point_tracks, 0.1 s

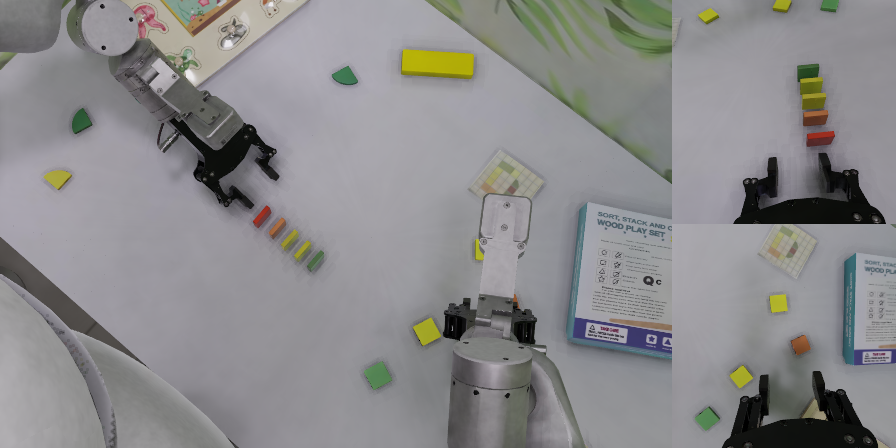R 161 92 875, 18 -17 97, 98 6 -17, 41. L -99 -49 1018, 60 63 50, -65 75 -17, 39. Camera 1004, 0 -22 -98
0: (489.6, 347.9, 0.759)
1: (460.4, 309.6, 0.880)
2: (519.3, 314.2, 0.870)
10: (187.1, 115.2, 0.958)
11: (238.3, 201.6, 1.013)
12: (270.6, 165.6, 1.023)

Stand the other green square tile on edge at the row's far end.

0: (466.2, 348.8, 0.767)
1: (437.7, 323.8, 0.890)
2: (494.8, 323.4, 0.881)
10: (186.8, 115.3, 0.958)
11: (238.1, 201.7, 1.013)
12: (270.4, 165.6, 1.023)
